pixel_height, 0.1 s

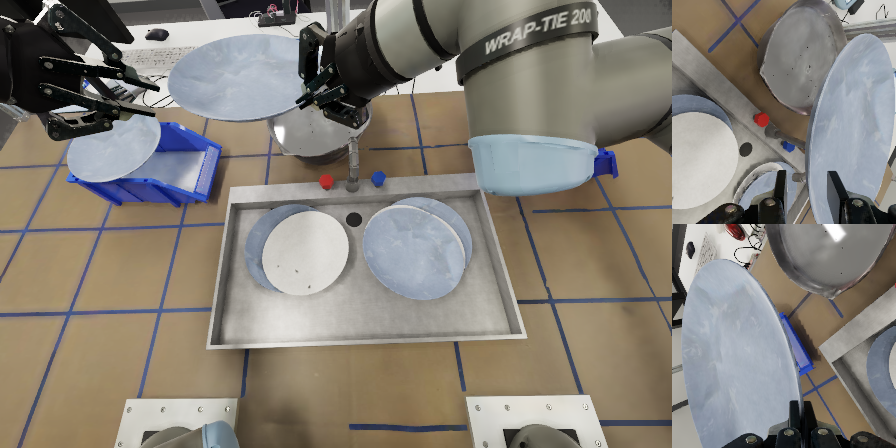R -59 278 324, -65 68 34, 49 72 -48, 5. L -258 231 288, 50 75 44, 49 -66 56, 30. Camera 687, -5 91 41, 100 6 0

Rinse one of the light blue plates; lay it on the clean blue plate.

R306100409500500500496 L150098452500500500501
